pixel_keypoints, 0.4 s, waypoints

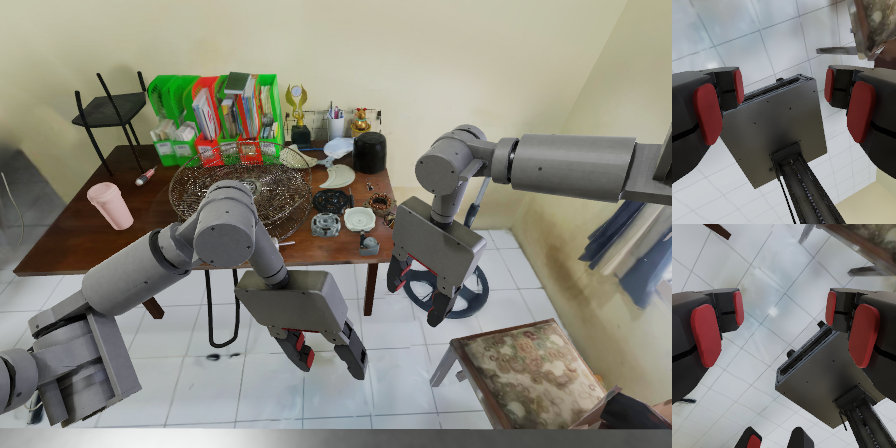R 200 194 810, 1 71 71, 66 53 -53, 106. L -8 306 699, 31 75 59, 90 -2 -44, 106. Base. Camera 799, 0 -72 -70

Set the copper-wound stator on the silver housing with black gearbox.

R587572500 L522694466571740463515731467 B500500499
